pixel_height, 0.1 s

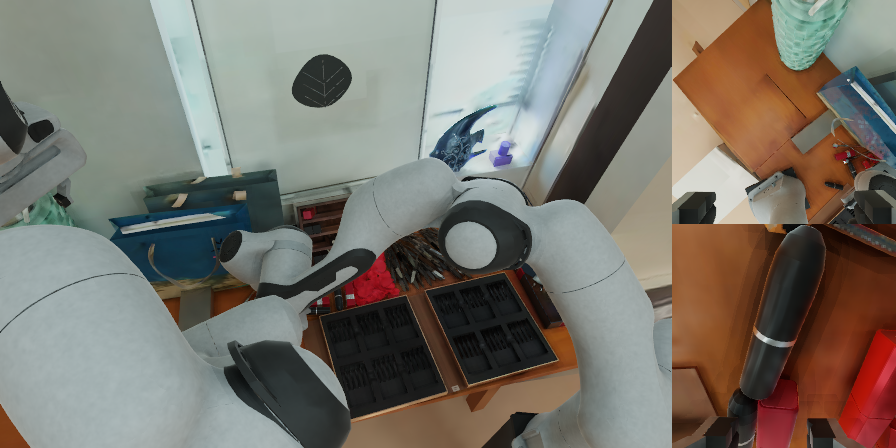R -77 933 549, 46 88 9, -20 1 98, 36. L -414 458 395, 0 100 0, 48 0 88, 78. Camera 965, 0 76 65, 100 0 0

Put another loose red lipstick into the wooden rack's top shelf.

R303300028500500501499 L035220507500500500500
